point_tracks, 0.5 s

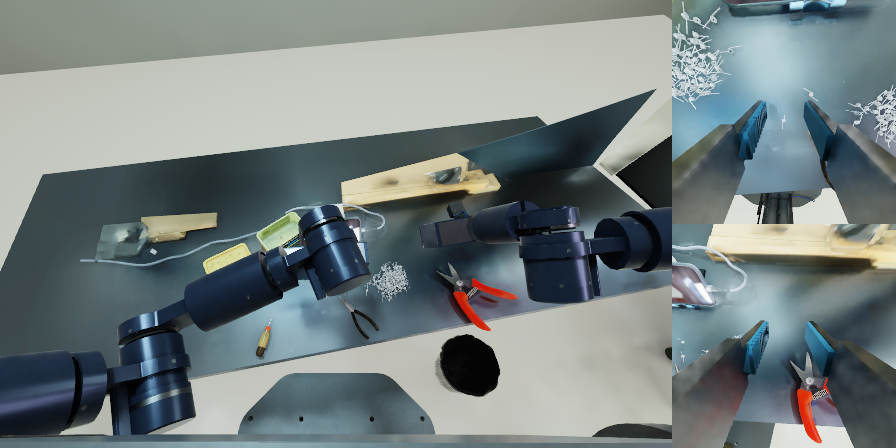R 227 18 693, -11 8 99, 98 -17 12, 35. L -22 123 726, 0 41 91, 100 -8 4, 35. Base. Head 0 57. Camera 720, 0 -54 -84
0: (469.7, 228.6, 0.574)
1: (428.7, 234.5, 0.690)
2: (452.7, 230.2, 0.696)
10: (324.9, 262.4, 0.617)
11: (338.5, 277.4, 0.727)
12: (314.2, 279.4, 0.725)
base: (0.000, 0.000, 0.000)
head: (0.000, 0.998)

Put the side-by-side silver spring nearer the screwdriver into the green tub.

0: (469.7, 228.7, 0.574)
1: (429.0, 234.5, 0.690)
2: (452.4, 230.3, 0.696)
10: (324.7, 269.0, 0.628)
11: (337.4, 282.0, 0.739)
12: (313.9, 285.7, 0.735)
